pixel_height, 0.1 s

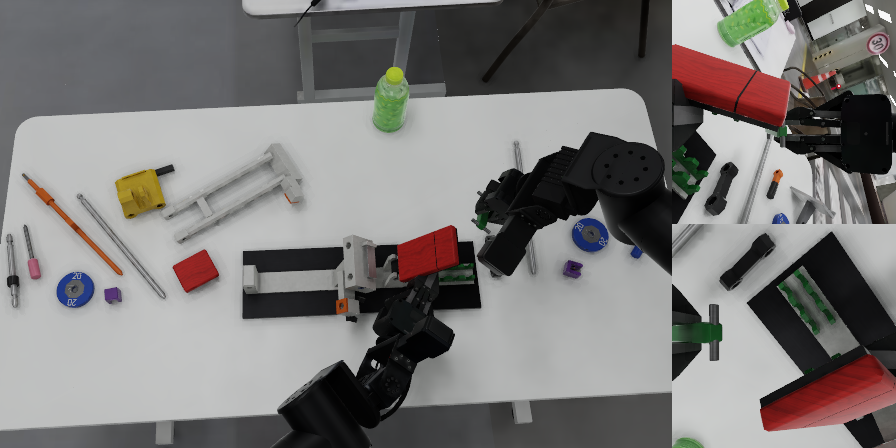R 247 991 416, -23 94 24, -80 -32 51, 14. L 146 1016 309, 43 24 87, 80 34 -49, 0. Camera 1107, 0 93 37, 100 0 0

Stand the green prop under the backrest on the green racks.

R486225119481526513486 L428278092
